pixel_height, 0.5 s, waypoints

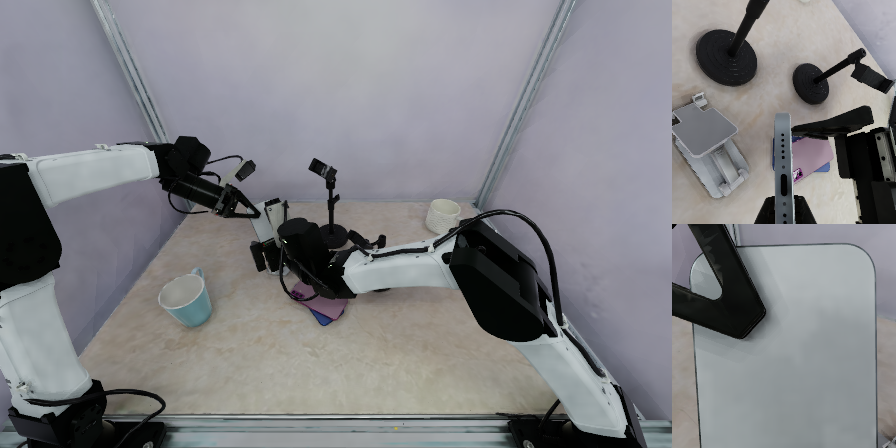R -158 419 457, -60 24 77, 79 2 61, 91. L -203 372 492, 80 59 12, 52 -56 -64, 8. Camera 575, 0 64 77, 100 0 0

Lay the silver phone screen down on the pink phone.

R272236149500499498501 L254214203500500500492
